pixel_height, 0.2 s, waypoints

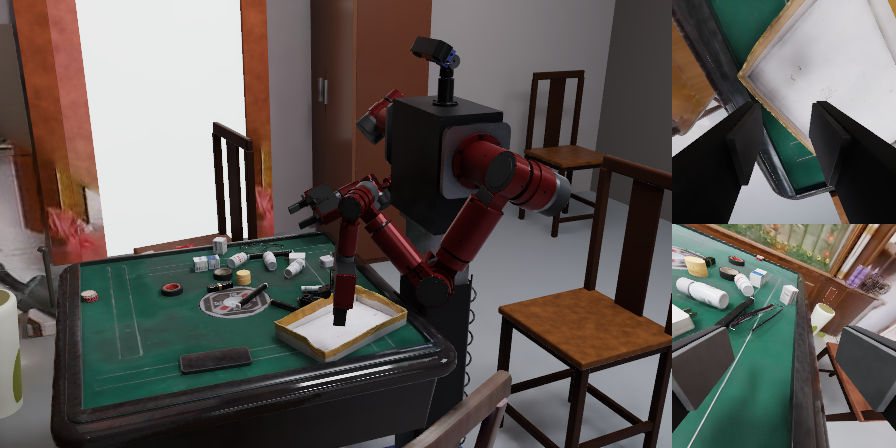R -129 756 2142, -88 37 -31, -43 -31 85, 78. L 8 745 1418, -10 99 6, -2 -6 100, 35. Camera 850, 0 34 94, 100 0 0

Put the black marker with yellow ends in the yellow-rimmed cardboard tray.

L327304104500522505501
